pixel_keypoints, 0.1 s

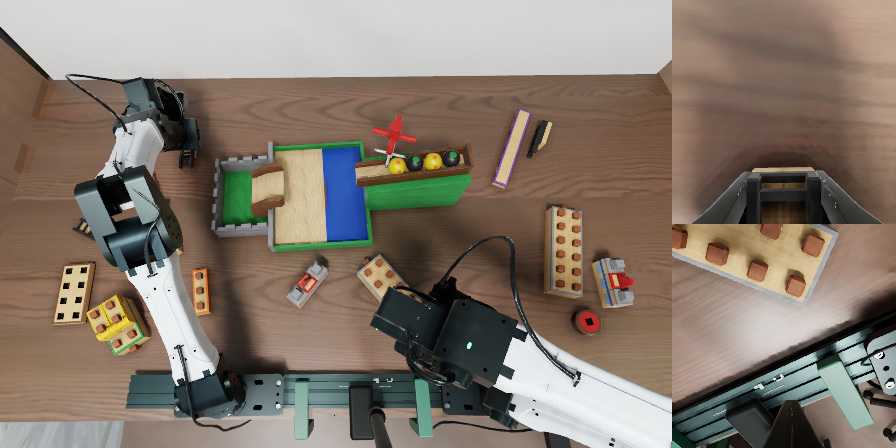R 145 207 625, 2 35 94, 88 44 -18, 0. L -364 -214 922, -1 -17 98, 100 -4 0, 31. Camera 806, -2 -34 -94

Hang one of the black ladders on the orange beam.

R604679500581679500592688500 L331364491360368492345369492
